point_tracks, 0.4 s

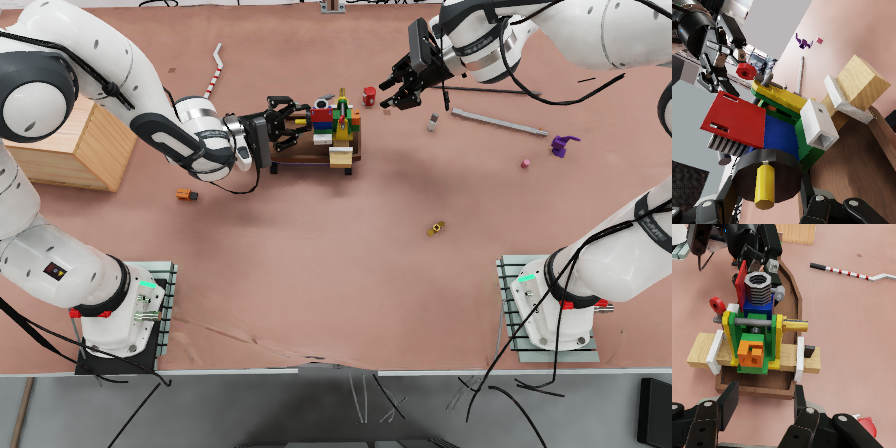R 119 -316 1001, -72 25 64, 0 -93 36, 51. L -76 -273 1042, 89 -30 35, 2 79 62, 56. Camera 1027, 0 -37 -93
0: (426.7, 71.7, 0.924)
1: (385.1, 107.5, 0.988)
2: (383.8, 84.0, 1.014)
10: (262.0, 127.9, 1.000)
11: (307.5, 131.6, 1.066)
12: (305.5, 103.4, 1.019)

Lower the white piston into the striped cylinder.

0: (448.1, 68.6, 0.954)
1: (409.0, 107.2, 1.017)
2: (404.4, 84.6, 1.043)
10: (261.9, 127.9, 1.001)
11: (306.9, 124.4, 1.054)
12: (306.0, 111.0, 1.031)
